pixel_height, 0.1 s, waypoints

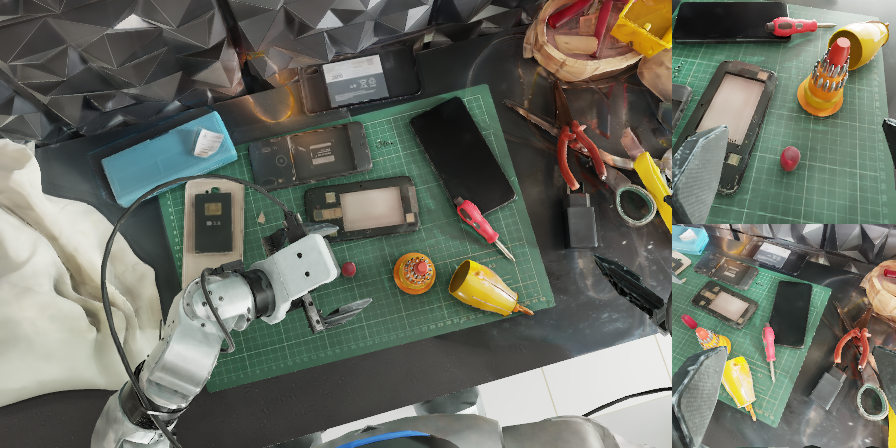R 273 585 92, -51 59 62, 80 6 60, 82. L 11 730 77, 79 53 30, 39 -6 -92, 82. Camera 822, 0 99 17, 100 0 0

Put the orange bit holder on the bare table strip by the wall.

L366274085504511506500
